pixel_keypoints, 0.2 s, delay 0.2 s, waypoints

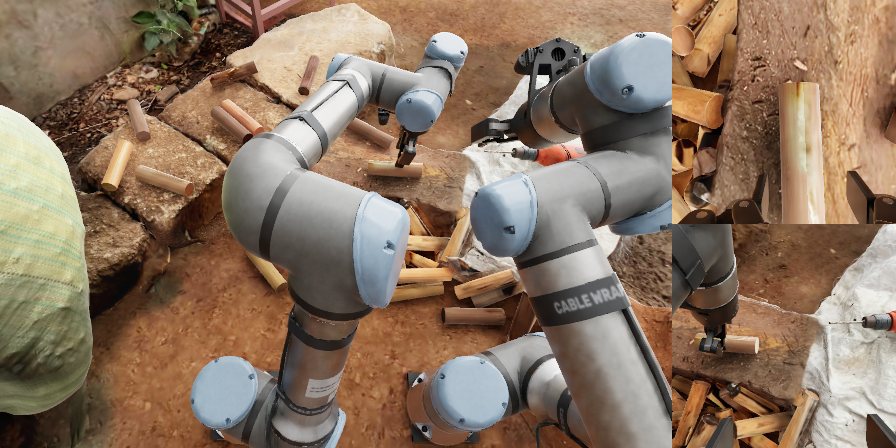R 294 -143 691, 1 1 100, 100 0 -1, 88. L 161 -172 1002, -15 49 86, 13 -86 50, 57. Camera 964, 0 -50 -86

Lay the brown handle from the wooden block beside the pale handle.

L572367539559399533558430538
